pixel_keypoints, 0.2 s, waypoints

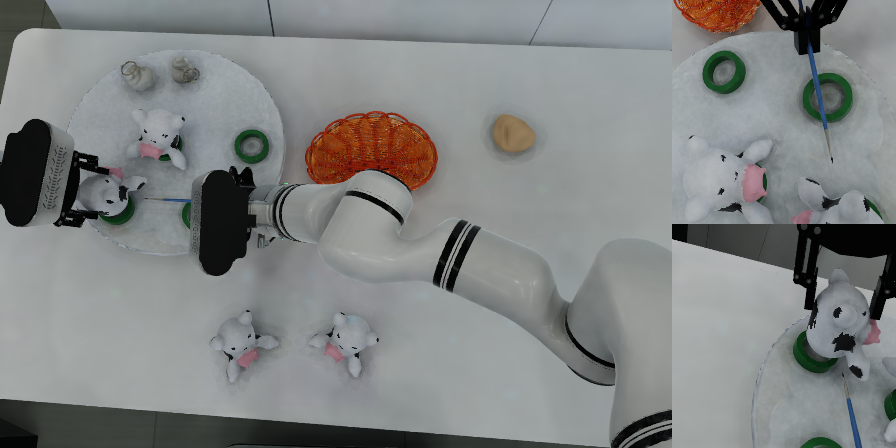R -147 -27 834, -55 -7 83, 4 -100 -5, 3. L -305 -40 820, 28 6 96, -24 97 1, 50. Camera 925, 0 -29 -96

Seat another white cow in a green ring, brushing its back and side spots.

R428474500384478500385458500 L189441511255478509261438510
